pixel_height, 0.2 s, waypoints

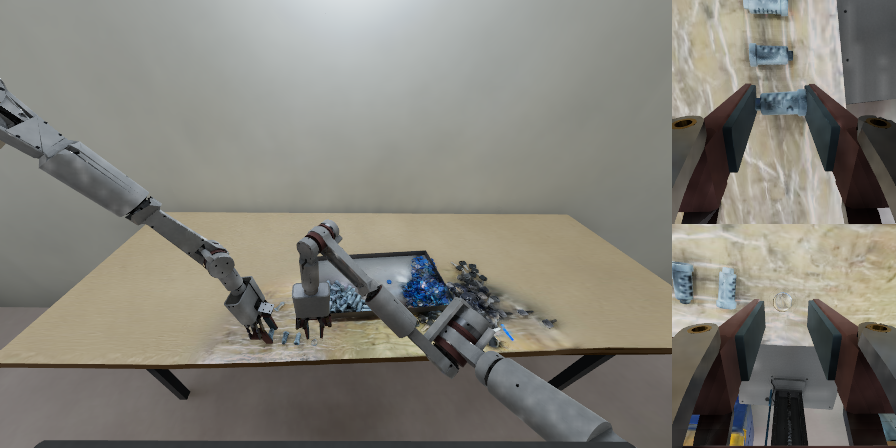R -59 624 338, -1 100 0, 100 1 8, 30. L -187 638 346, 25 97 -4, -11 -1 -99, 32. Base. Head 0 36. Camera 679, 0 59 81, 100 0 0

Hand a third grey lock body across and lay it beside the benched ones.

R314334050500500501501 L271332039500500500468 B500500499 E500499
